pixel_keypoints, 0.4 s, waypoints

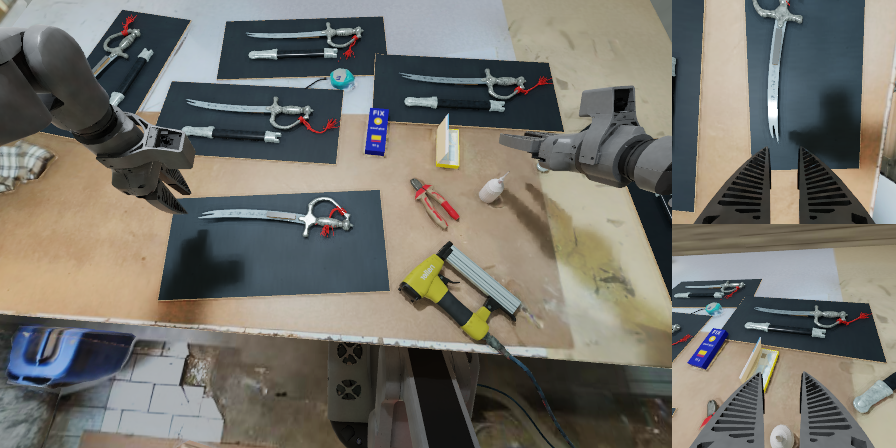R 380 -180 664, -17 -37 91, 98 -12 14, 50. L -316 -48 651, 2 37 93, 1 93 -37, 37. Camera 719, -2 -38 -93

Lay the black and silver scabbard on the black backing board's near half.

R745367506686357514721361503 L314419500345486498349445502
